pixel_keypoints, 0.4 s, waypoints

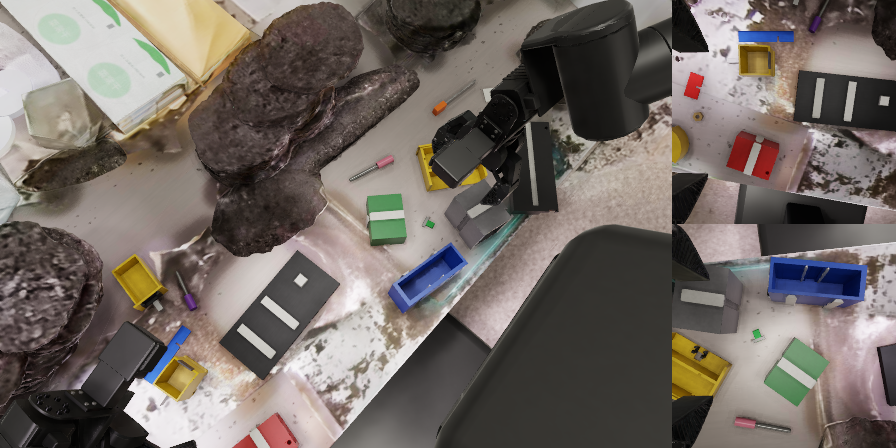R 202 -76 825, -8 37 93, -67 -71 22, 97. L -224 259 647, 18 27 95, 83 47 -29, 103. Camera 946, 0 -31 -95

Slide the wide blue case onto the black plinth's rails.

R661454549650538538610471537 L288758493396764477325715497
